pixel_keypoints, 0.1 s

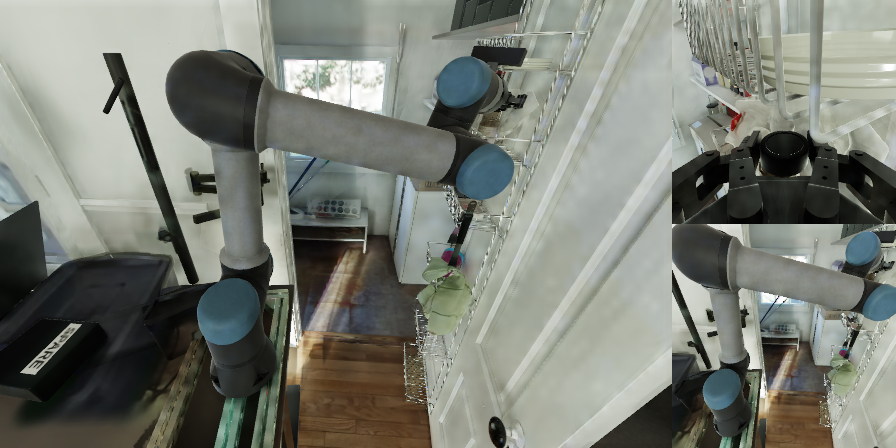R 391 -296 648, 65 -22 72, 74 40 -54, 41. Camera 650, 2 -84 -54

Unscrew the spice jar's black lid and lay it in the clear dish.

R646305503656314483665316515
